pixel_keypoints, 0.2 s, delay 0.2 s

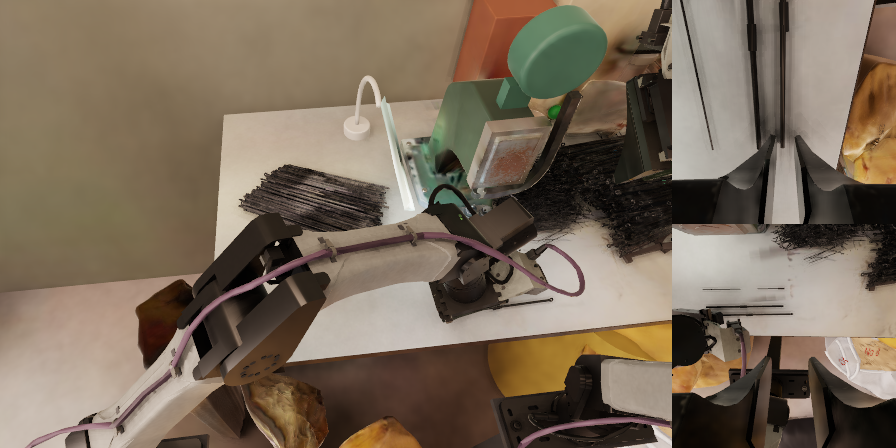R 355 -65 491, -6 13 99, 99 -10 7, 30. L 189 144 683, 37 49 79, 15 81 -57, 14. Camera 658, 0 -57 -82

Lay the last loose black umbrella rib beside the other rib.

R881367500780422500815416500 L589560400608623414603597413
